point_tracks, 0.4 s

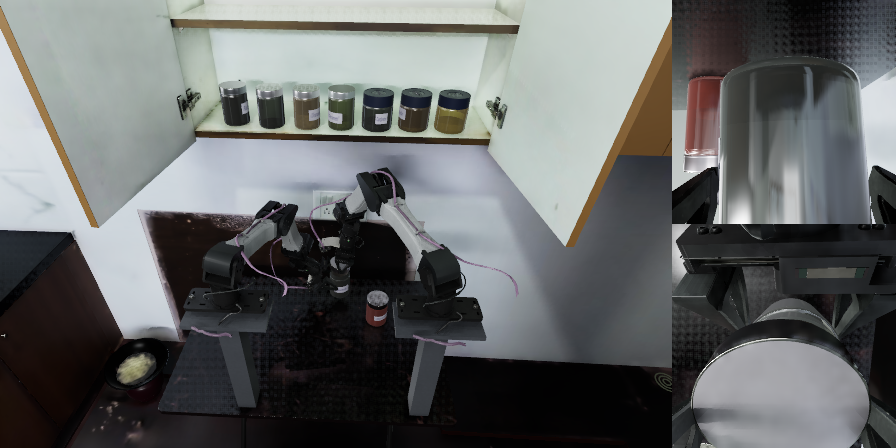R 22 146 1423, -19 81 55, 6 -55 83, 77. L -3 217 1480, 82 49 30, 6 -59 81, 77. Camera 1141, 0 -81 -58
0: (348.4, 237.6, 1.357)
1: (341.1, 271.8, 1.382)
2: (342.5, 255.2, 1.463)
10: (309.2, 266.1, 1.444)
11: (336.0, 271.7, 1.519)
12: (334.5, 289.4, 1.441)

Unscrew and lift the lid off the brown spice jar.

0: (359.6, 231.8, 1.389)
1: (335.2, 253.1, 1.420)
2: (339.6, 246.8, 1.470)
10: (281.6, 261.3, 1.447)
11: (308.3, 266.7, 1.520)
12: (309.2, 276.9, 1.476)
